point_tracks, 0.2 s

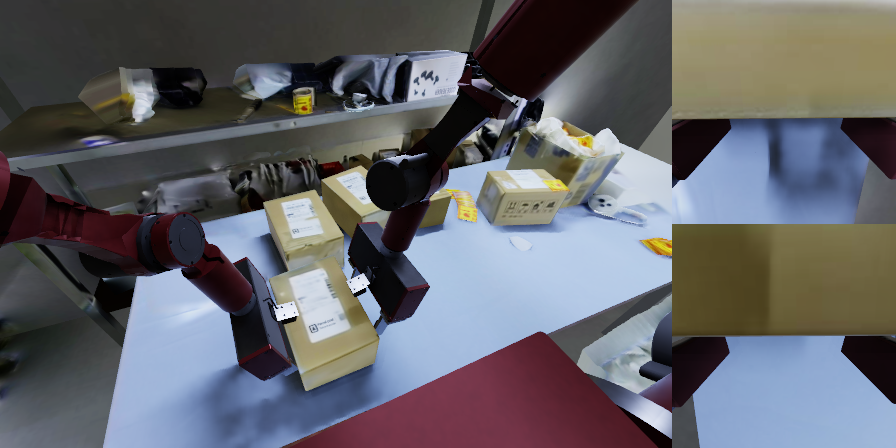R 55 160 553, -23 80 56, -39 -60 69, 92. L -95 204 506, 23 65 72, 39 62 -68, 92. Base. Head -22 42. Camera 556, 0 -75 -67
0: (385.4, 262.8, 0.486)
1: (379.5, 333.7, 0.514)
2: (352.2, 286.2, 0.592)
10: (251.3, 311.3, 0.420)
11: (290.6, 372.4, 0.468)
12: (273.4, 314.9, 0.544)
base: (0.000, 0.000, 0.000)
head: (-0.380, 0.734)

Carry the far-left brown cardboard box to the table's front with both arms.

0: (388.1, 262.2, 0.488)
1: (382.2, 332.8, 0.516)
2: (354.5, 285.8, 0.594)
10: (247.7, 313.2, 0.418)
11: (287.9, 374.2, 0.466)
12: (271.2, 316.3, 0.542)
